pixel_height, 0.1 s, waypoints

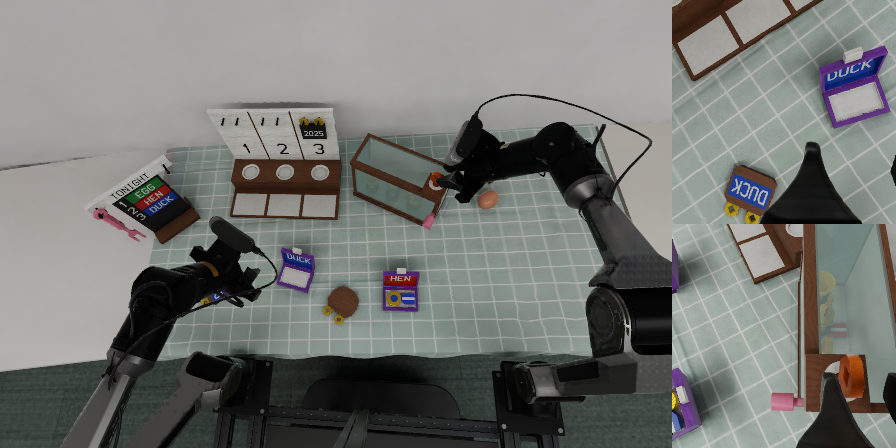R 162 636 375, -57 77 30, 48 1 88, 35. L -243 657 201, 14 90 41, 81 13 -57, 43. Camera 850, -9 91 40, 100 9 0

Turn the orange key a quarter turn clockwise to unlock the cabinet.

R441176200500501499499 L243261207508500499499
